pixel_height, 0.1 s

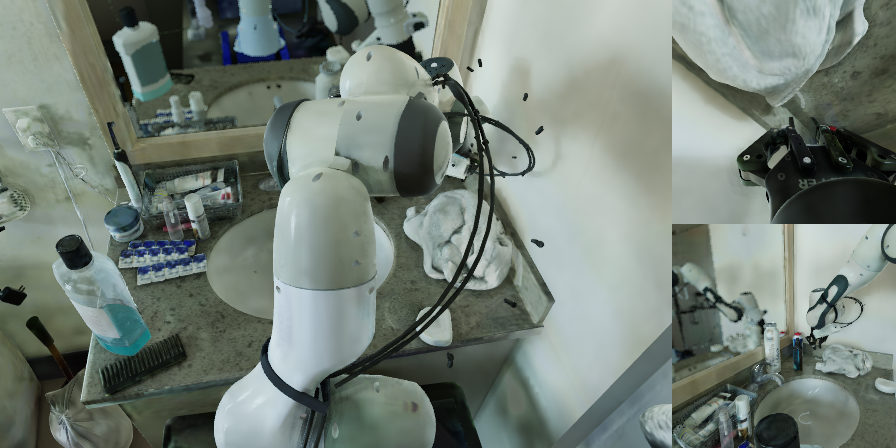R 288 789 878, 31 93 18, -82 17 55, 31. Camera 867, 0 74 67, 100 0 0

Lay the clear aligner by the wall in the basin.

R456181058504499501501
